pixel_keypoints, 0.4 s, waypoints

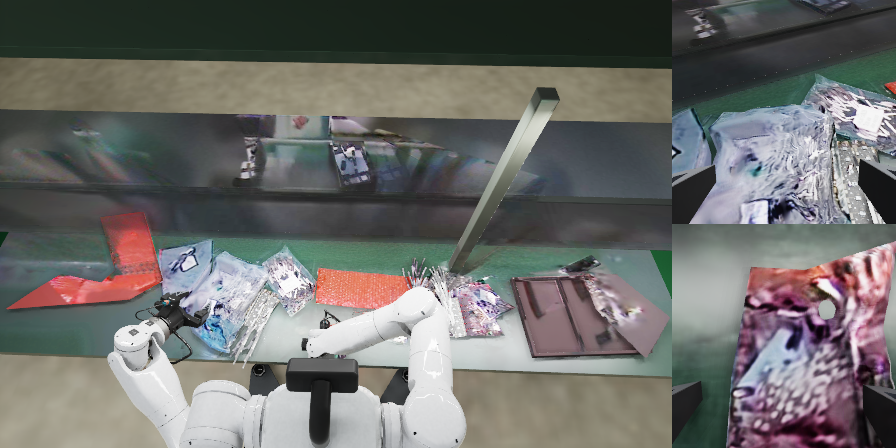R -34 420 1360, 3 25 97, 100 2 -3, 89. L -425 231 1217, 33 -32 89, 91 35 -21, 90. Camera 1387, -1 -54 -84

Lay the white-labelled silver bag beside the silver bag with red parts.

R489681486473677487509680487
